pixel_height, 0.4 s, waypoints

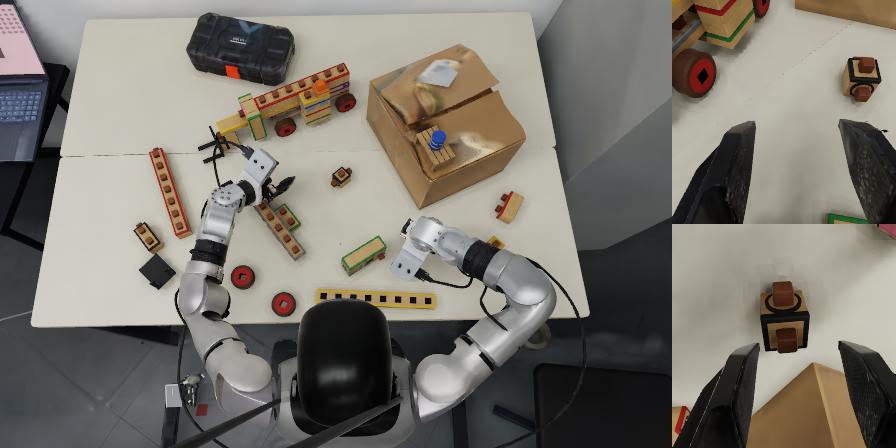R 161 972 295, 4 97 24, -86 -9 50, 45. L -126 942 437, 61 49 62, 72 0 -70, 47. Camera 1034, -1 95 32, 100 1 0

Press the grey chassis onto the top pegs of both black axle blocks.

R400237106500511554501 L282171092500501501502
